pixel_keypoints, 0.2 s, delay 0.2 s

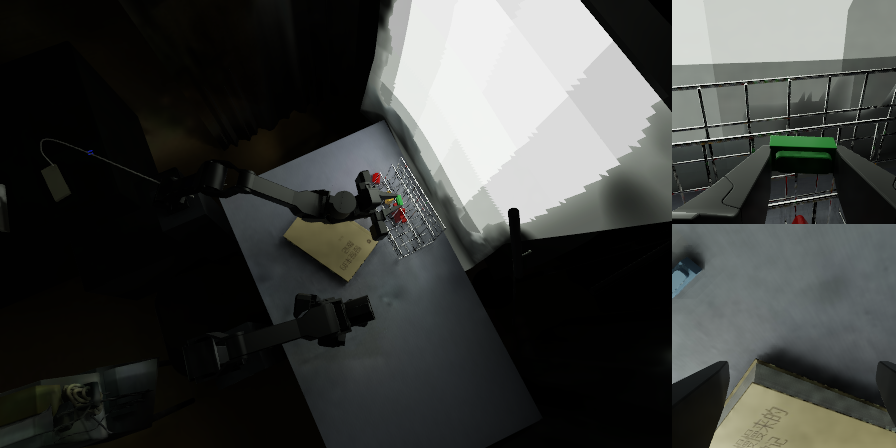R -8 213 1082, 5 -3 100, -99 -11 4, 68. L 163 -63 1100, 95 -19 25, 26 93 -26, 23. Camera 1193, -1 -27 -96

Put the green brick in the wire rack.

R494635500514621500479615500 L521476503562469506561459501
